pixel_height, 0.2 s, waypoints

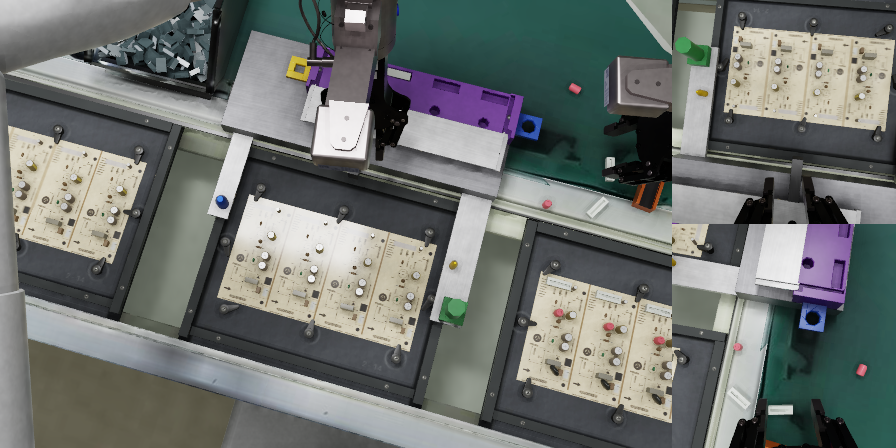R 287 807 259, -44 90 5, 10 0 99, 40. L 14 774 254, 1 92 -40, -99 7 12, 26. Camera 854, -2 98 22, 100 2 0

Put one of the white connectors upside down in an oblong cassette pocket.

R624155042500500499501 L364145082498496499501
